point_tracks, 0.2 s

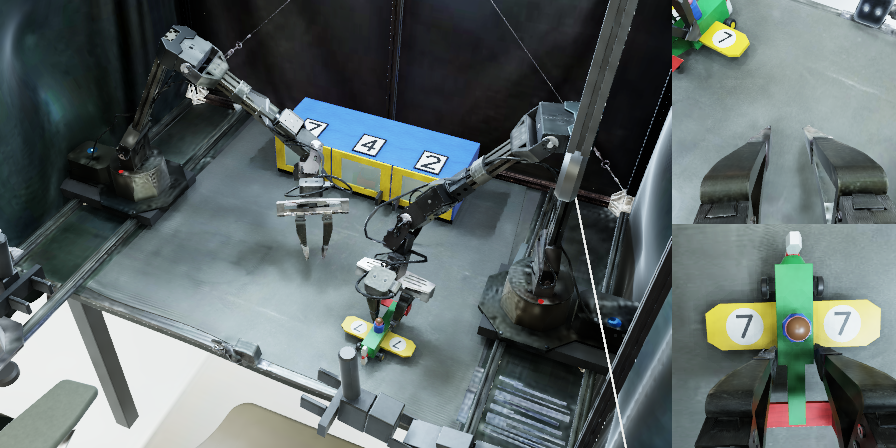R 94 190 1324, -22 92 34, -87 -34 35, 28. L -43 63 1410, 4 99 -15, -100 3 -5, 25. Camera 1076, 0 -73 -68
0: (399.4, 266.3, 1.283)
1: (395.3, 326.2, 1.315)
2: (373.2, 316.7, 1.332)
10: (313.2, 197.5, 1.427)
11: (304.5, 254.8, 1.408)
12: (326.1, 254.0, 1.411)

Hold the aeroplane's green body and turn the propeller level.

0: (402.5, 262.6, 1.274)
1: (391.2, 320.0, 1.311)
2: (382.0, 315.9, 1.319)
10: (313.3, 195.5, 1.423)
11: (304.6, 253.0, 1.404)
12: (326.7, 252.1, 1.406)
